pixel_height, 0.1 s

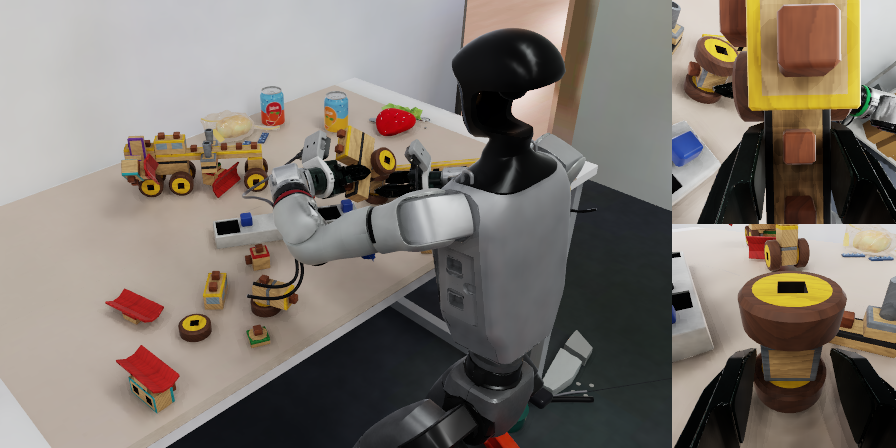R 92 719 1275, -95 17 25, 25 0 97, 48. L 40 618 1136, 74 22 64, 62 -60 -51, 31. Camera 754, 0 54 84, 100 1 0

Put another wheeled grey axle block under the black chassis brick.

R381185035500500501499 L360175135500500500486
